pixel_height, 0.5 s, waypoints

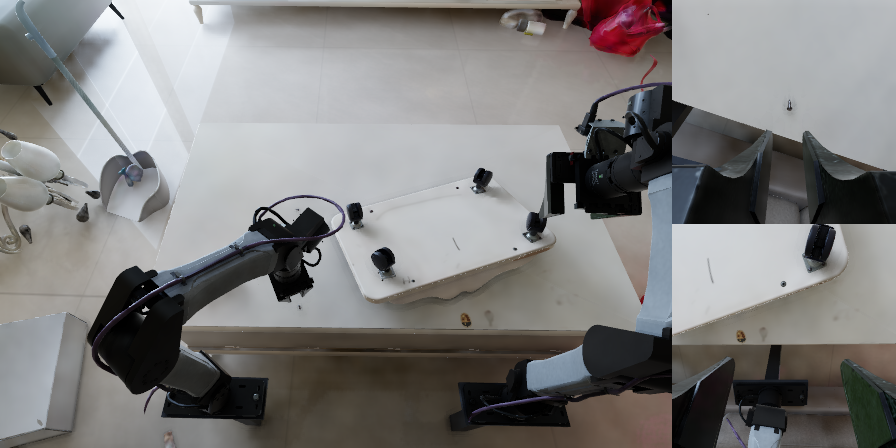R 414 546 380, 1 89 46, 100 0 -4, 87. L -100 783 321, -9 97 21, 92 0 40, 25. Camera 849, -1 84 54, 100 1 0

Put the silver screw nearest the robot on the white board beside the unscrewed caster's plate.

L298304013497496500499
